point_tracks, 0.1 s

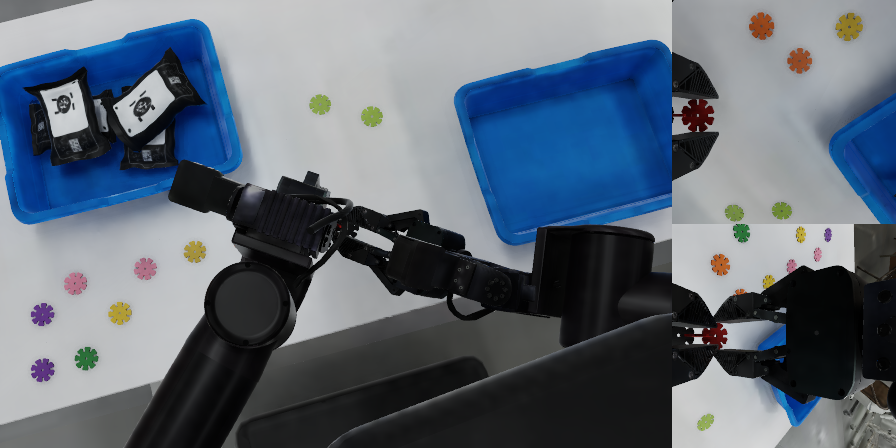R 9 5 898, -72 -28 64, 32 -95 -5, 15. L -33 -11 926, 9 -2 100, 33 -94 -5, 31. Camera 1008, 0 -22 -97
0: (418.3, 256.6, 0.821)
1: (338.8, 240.8, 0.899)
2: (347.7, 214.6, 0.897)
10: (297.4, 217.2, 0.807)
11: (317.0, 197.6, 0.925)
12: (304.4, 234.2, 0.928)

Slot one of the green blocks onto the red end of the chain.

0: (404.6, 254.7, 0.830)
1: (327.0, 238.8, 0.907)
2: (336.2, 212.3, 0.905)
10: (297.4, 217.1, 0.807)
11: (315.1, 203.0, 0.925)
12: (306.2, 228.8, 0.927)
